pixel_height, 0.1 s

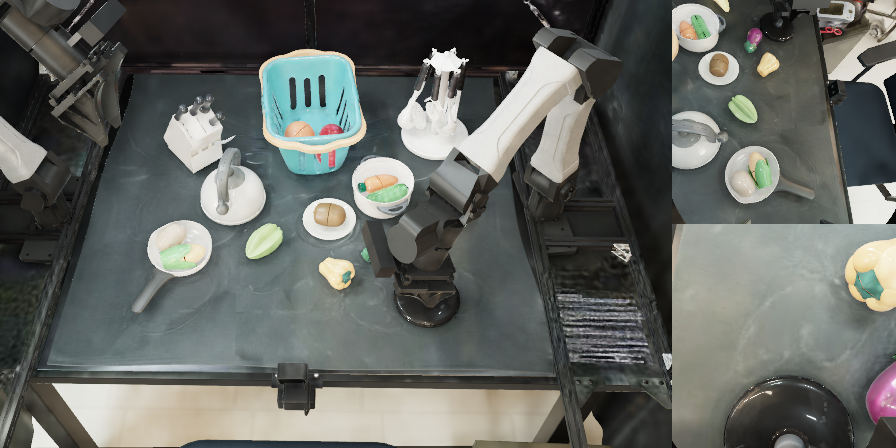R 154 992 634, -28 96 -8, -21 2 98, 47. L -338 726 744, 64 73 -25, -9 -25 -96, 52. Camera 1036, 0 79 62, 100 0 0

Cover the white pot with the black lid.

R431290033504499496501 L106130310500500500500
